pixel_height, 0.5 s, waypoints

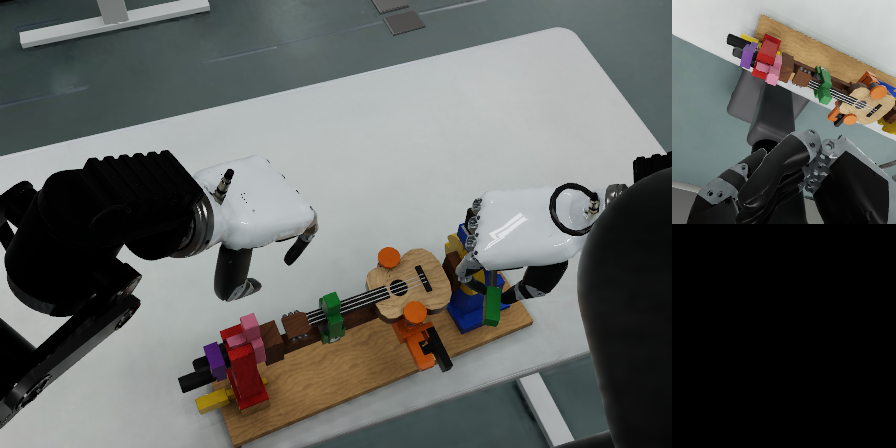R 161 649 370, -22 89 -39, -95 -10 31, 14, tips -46 127 177, -52 166 196, -52 124 145, -72 130 134, -91 136 124. L -58 562 345, 20 96 -20, 70 0 72, 32, tips 52 110 185, 55 179 196, 55 125 144, 76 130 135, 96 133 126. Camera 858, 0 82 58, 100 0 0

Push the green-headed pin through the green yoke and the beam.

R422319193507491503486i500500500r500500500 L284278298483480489506i500500500
